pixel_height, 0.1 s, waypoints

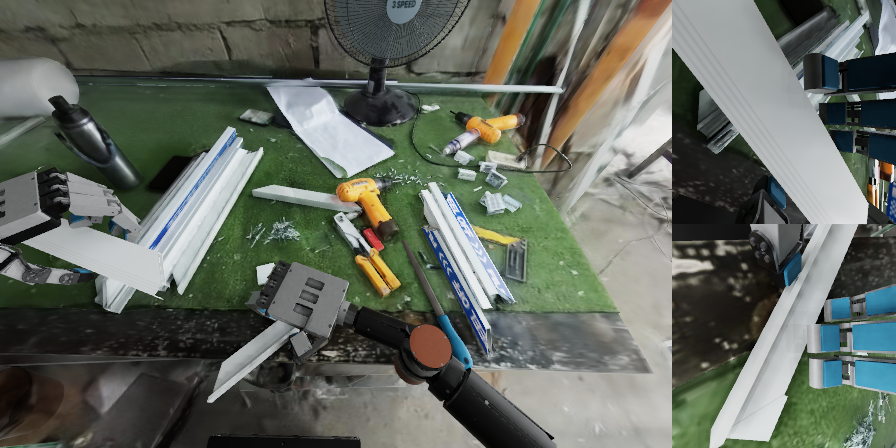R -115 569 147, -9 100 3, 57 7 -82, 17, tips -99 -63 138, -104 -119 139, -57 -101 111, -34 -118 109. L -447 413 242, 7 99 8, 40 -10 91, 37, tips -103 49 143, -110 133 142, -73 132 134, -27 109 93. Camera 582, -2 81 59, 100 2 0

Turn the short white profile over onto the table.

R287325015500500499498t500499499i499499500m500501499r500501499 L101252169500500500494t500500500i500500500m499501501r500500501
